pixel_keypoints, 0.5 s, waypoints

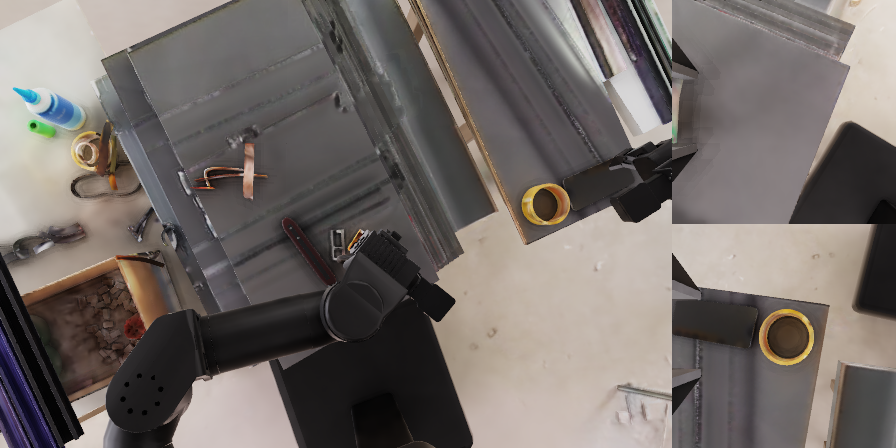R 514 -81 852, -3 4 100, -55 -83 1, 52. L 73 53 889, 1 -2 100, -63 78 2, 48. Camera 1133, 3 -4 -100

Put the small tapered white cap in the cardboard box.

R839416500800456500779408500 L532560418519569429536531430
